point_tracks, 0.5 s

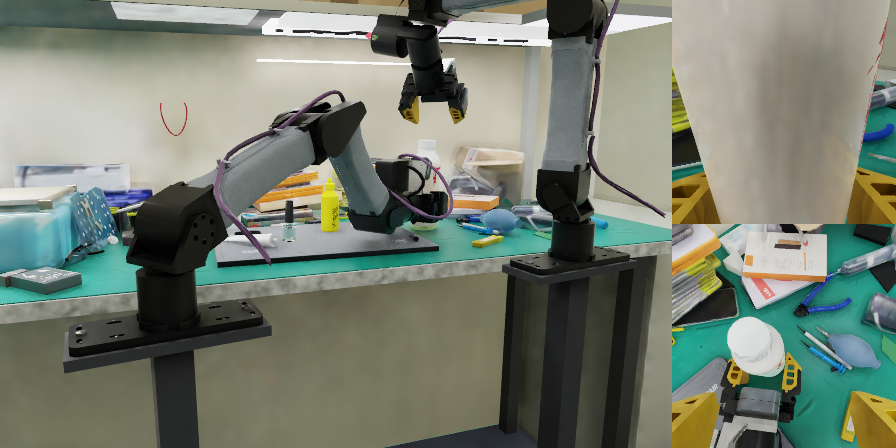R 202 -215 1074, 27 64 72, 91 7 -41, 71. L 197 -52 1164, 52 -17 84, 85 10 -51, 58. Camera 238, -1 -98 -19
0: (427.1, 67.0, 0.988)
1: (414.2, 117.7, 1.093)
2: (458.6, 117.3, 1.056)
10: (403.2, 208.1, 1.063)
11: (443.1, 201.7, 1.144)
12: (409.4, 199.0, 1.184)

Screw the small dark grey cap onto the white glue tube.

0: (427.1, 67.0, 0.988)
1: (414.3, 117.7, 1.093)
2: (458.5, 117.3, 1.056)
10: (403.0, 208.1, 1.063)
11: (450.7, 203.1, 1.134)
12: (402.9, 199.3, 1.192)
